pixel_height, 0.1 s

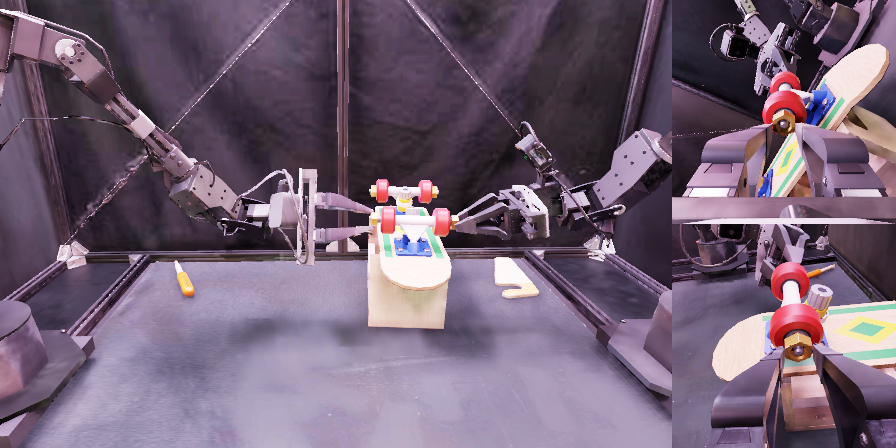R 195 227 638, -98 18 7, 8 4 100, 19. L 48 228 651, 100 1 -5, -3 90 -44, 19. Camera 409, 0 34 94, 100 0 0

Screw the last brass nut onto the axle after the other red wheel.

R460220183445499503496 L367222179555500497496
